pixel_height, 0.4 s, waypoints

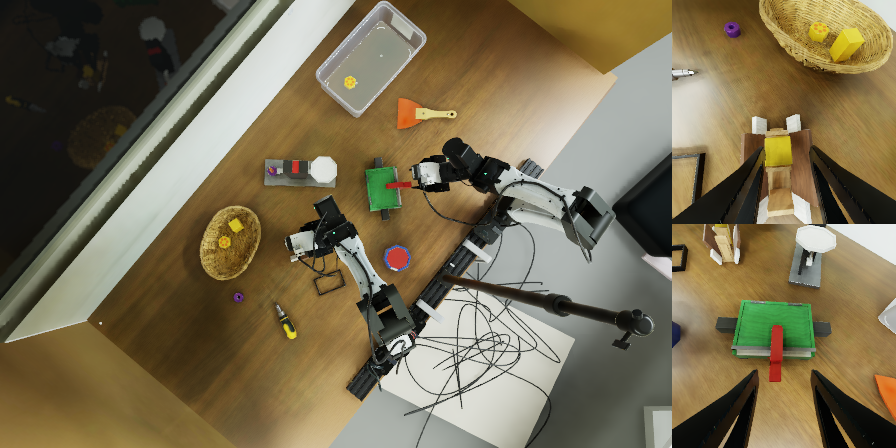R 230 1320 209, -73 68 -5, -13 -7 99, 49. L -98 1348 22, -64 75 -16, -29 -5 95, 42. Camera 1424, 0 100 6, 100 0 0

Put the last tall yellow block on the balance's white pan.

R415178104500500500501 L301244077500498504501
